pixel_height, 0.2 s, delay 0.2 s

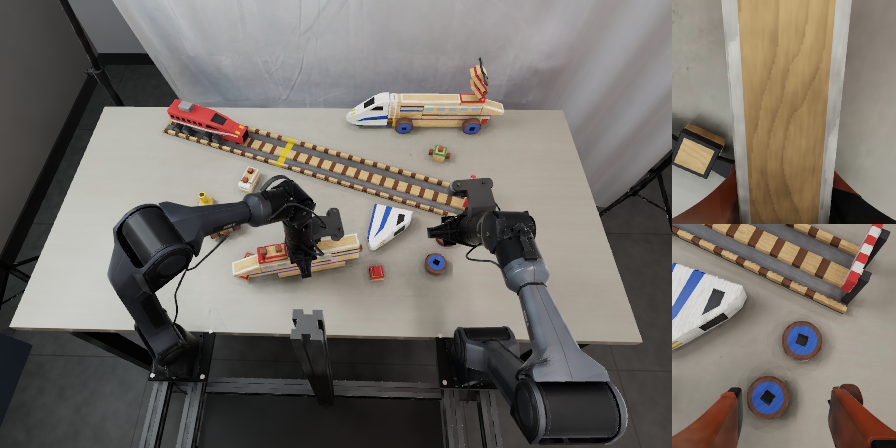R 240 731 413, -4 87 50, 100 0 8, 51. L -87 839 407, 0 100 0, 19 0 -98, 31. Camera 903, -1 86 50, 100 2 0

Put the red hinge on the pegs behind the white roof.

R460228171500500500501 L309262083501474499486
